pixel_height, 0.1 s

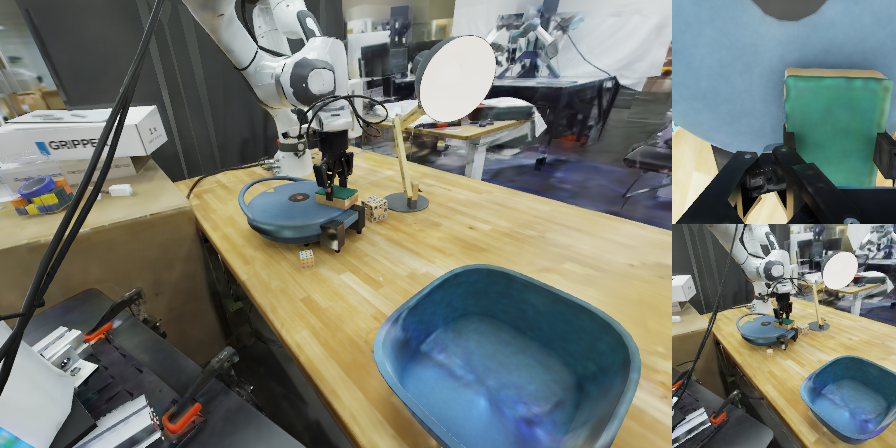R -18 306 722, 0 100 -3, 58 2 82, 56. Camera 423, -3 48 88, 100 6 0

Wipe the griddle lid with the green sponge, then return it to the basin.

R336185143503499500484
